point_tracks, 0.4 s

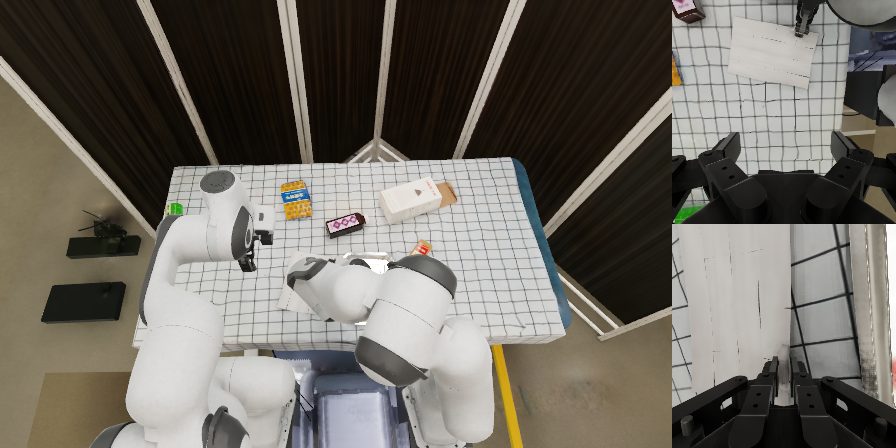R -49 245 1265, -34 39 86, 91 35 20, 10. L -222 78 1047, 3 50 87, 2 87 -50, 85. Camera 1253, -2 -49 -87
0: (333.4, 290.2, 1.162)
1: (316.8, 297.6, 1.262)
2: (325.2, 300.5, 1.268)
10: (243.0, 231.6, 0.943)
11: (252.0, 271.0, 1.020)
12: (255.3, 235.8, 1.073)

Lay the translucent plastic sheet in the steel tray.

0: (330.4, 286.3, 1.135)
1: (315.5, 294.7, 1.237)
2: (321.3, 296.7, 1.241)
